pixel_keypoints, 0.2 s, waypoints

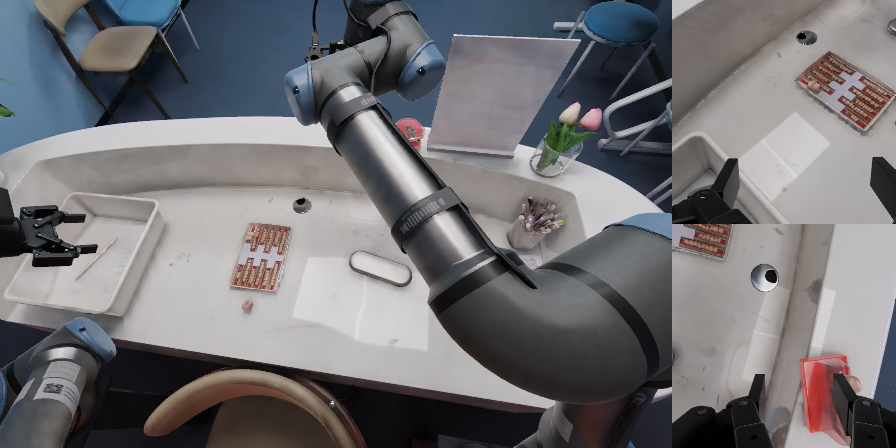R 21 -233 759, -14 36 92, -8 -93 35, 48. L -526 19 722, 62 -4 78, 59 68 -43, 88. Camera 869, -7 -50 -86

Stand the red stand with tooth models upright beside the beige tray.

R533261536524344529518305531 L182519500264538502251489498
